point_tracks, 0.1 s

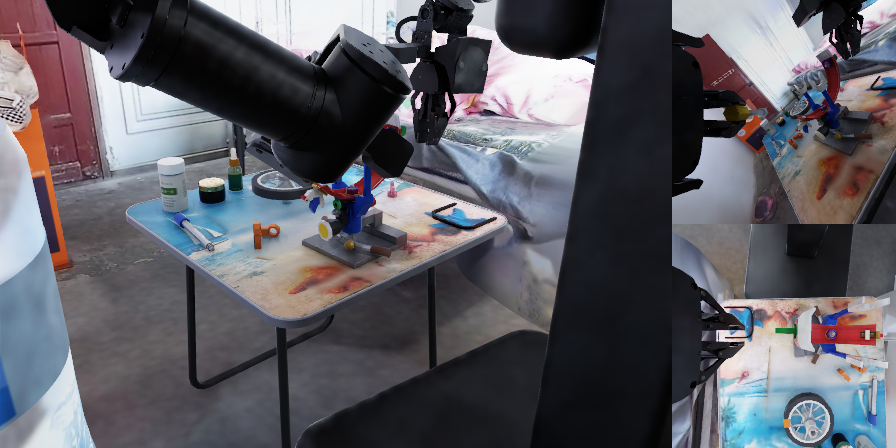R 169 -161 1102, -9 94 34, -64 -32 70, 17. L -78 -135 828, -35 1 94, -47 86 -18, 24. Camera 461, 0 -92 -40
0: (437.3, 70.4, 1.061)
1: (435.1, 139.0, 1.089)
2: (420.2, 134.8, 1.115)
10: (305.7, 110.3, 0.716)
11: (271.9, 139.6, 0.824)
12: (287.2, 113.5, 0.832)

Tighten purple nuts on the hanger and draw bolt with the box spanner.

0: (439.2, 77.1, 1.070)
1: (438.2, 145.0, 1.099)
2: (423.0, 140.6, 1.125)
10: (309.9, 95.9, 0.714)
11: (277.5, 131.1, 0.820)
12: (283.0, 118.9, 0.826)
